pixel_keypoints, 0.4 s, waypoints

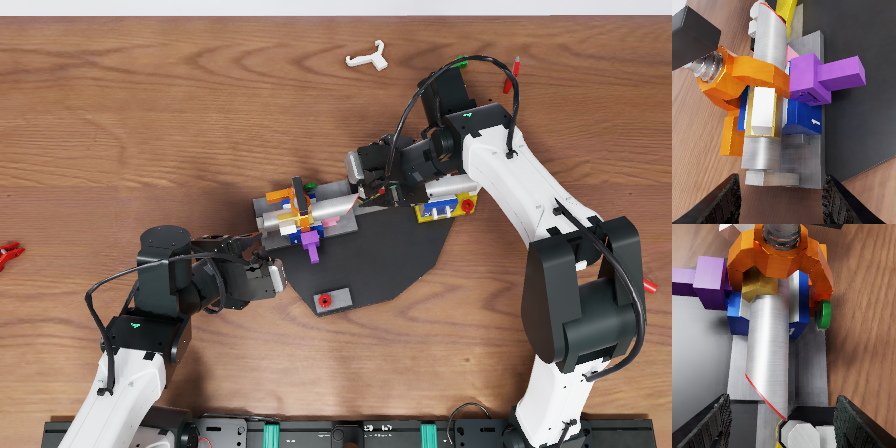R 41 -55 856, -72 27 64, -22 -96 16, 50. L -115 38 827, 55 -37 75, 22 93 29, 40. Camera 908, 0 -32 -95

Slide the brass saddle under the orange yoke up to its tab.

R588416521531491516520428520 L370582503434549499425499494
